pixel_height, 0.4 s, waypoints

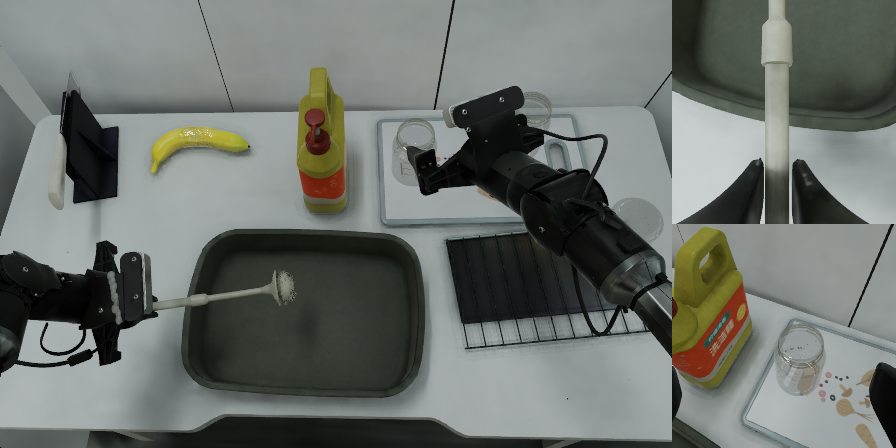R 119 597 424, -34 55 76, 91 0 40, 98. L -297 730 255, 32 92 22, 14 19 -97, 15. Camera 869, -4 89 46, 100 5 0

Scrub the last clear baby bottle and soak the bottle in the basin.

R510152273513516506501 L151315136497502498485
